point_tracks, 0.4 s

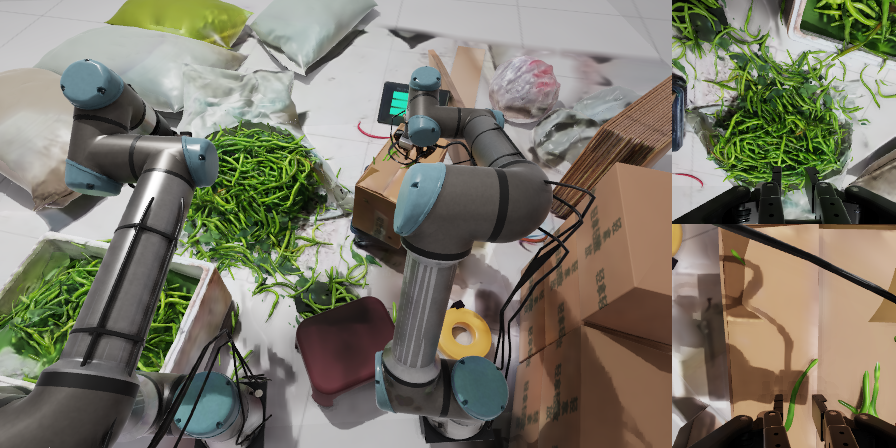R 246 -214 1187, 8 47 88, -86 -42 30, 30. L -370 -166 853, -2 13 99, -100 5 -3, 25. Camera 1228, 0 -57 -82
0: (417.1, 131.5, 1.081)
1: (419.9, 160.1, 1.179)
2: (405.6, 154.4, 1.194)
10: (150.7, 132.4, 0.734)
11: (165.7, 152.6, 0.853)
12: (185.3, 151.7, 0.854)

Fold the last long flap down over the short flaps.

0: (417.5, 128.0, 1.071)
1: (427.6, 160.0, 1.162)
2: (398.7, 148.4, 1.191)
10: (150.7, 132.4, 0.734)
11: (165.8, 152.6, 0.853)
12: (185.2, 151.7, 0.854)
